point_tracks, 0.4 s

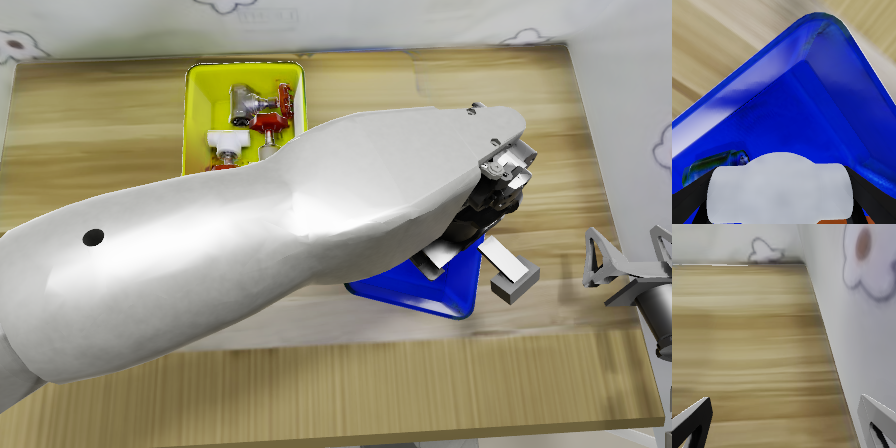R 400 16 532, -4 -80 60, 100 -1 5, 89. L 136 26 504, 9 37 92, -78 60 -16, 73. Camera 605, 5 -25 -97
0: (674.9, 317.6, 0.459)
1: (587.2, 236.4, 0.529)
2: (663.2, 235.1, 0.534)
10: (458.4, 205.8, 0.393)
11: (413.7, 266.0, 0.496)
12: (465.8, 222.7, 0.511)

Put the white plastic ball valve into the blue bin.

10: (437.6, 220.6, 0.443)
11: (415.0, 266.9, 0.547)
12: (440.6, 243.9, 0.556)
